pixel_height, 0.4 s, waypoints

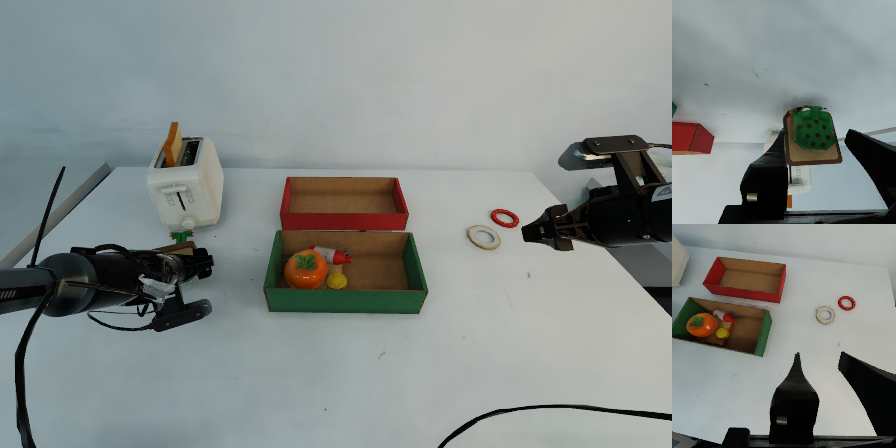R 305 271 287, -12 78 61, 98 1 19, 49. L -301 449 345, -29 73 62, -92 -4 -39, 77. Camera 512, 1 68 73, 100 -2 0

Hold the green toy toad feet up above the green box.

R549229242501500500499 L181271045499502500501
